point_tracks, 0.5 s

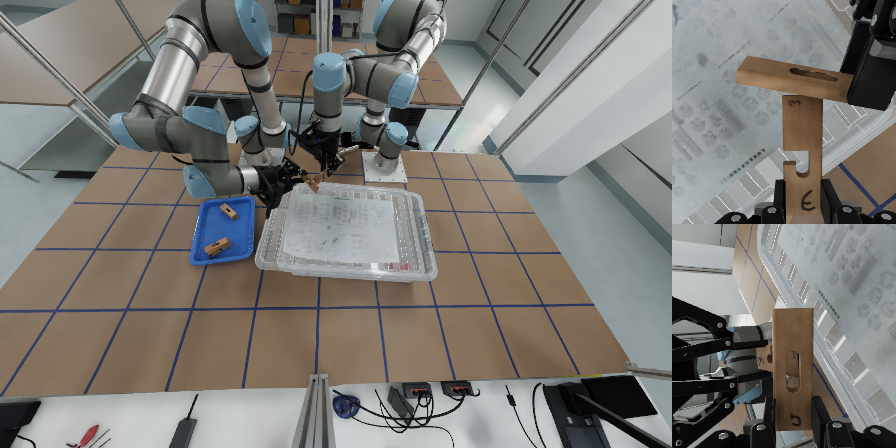R -117 -165 652, 66 -23 71, -41 68 61, 28. L -34 -194 685, -6 50 87, -76 -59 28, 28. Camera 819, 6 -49 -87
0: (270.7, 178.5, 0.567)
1: (304.4, 170.5, 0.638)
2: (300.1, 182.1, 0.667)
10: (327.4, 141.9, 0.582)
11: (321.7, 167.4, 0.692)
12: (331.6, 174.1, 0.679)

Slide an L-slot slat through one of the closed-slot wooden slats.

0: (273.0, 181.1, 0.579)
1: (304.6, 176.3, 0.658)
2: (302.8, 181.0, 0.671)
10: (327.4, 141.9, 0.582)
11: (324.6, 169.3, 0.688)
12: (328.7, 172.1, 0.683)
